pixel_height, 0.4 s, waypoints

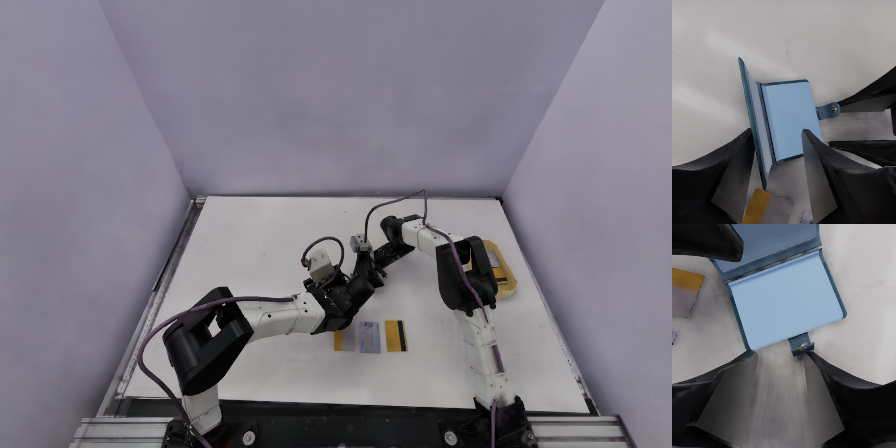R 55 836 513, -83 48 -29, -27 11 96, 42. L -26 781 460, -22 49 84, 89 -25 37, 46. Camera 857, -1 75 66, 100 1 0

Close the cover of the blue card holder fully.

R359272050507500508499 L330288076500500500499
